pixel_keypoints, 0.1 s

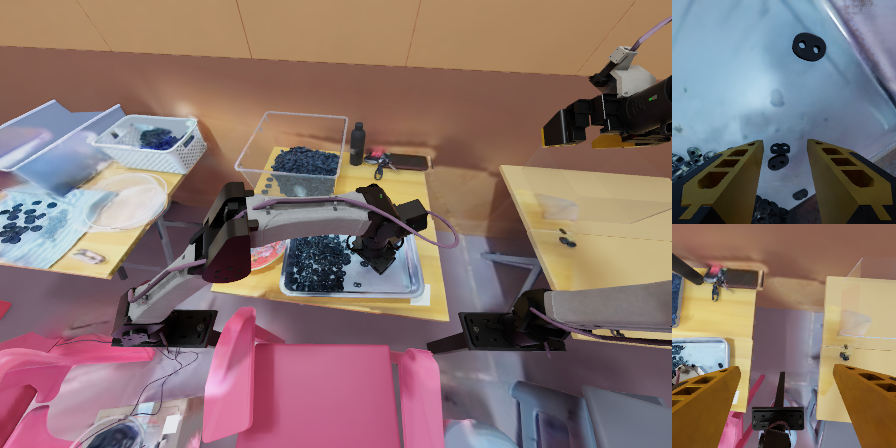R 450 -155 411, -1 11 99, 100 2 1, 94. L 98 97 591, 10 48 87, 69 60 -41, 44. Camera 558, 0 -56 -83

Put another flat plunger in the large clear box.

R834314500 L537527502545568499525541504
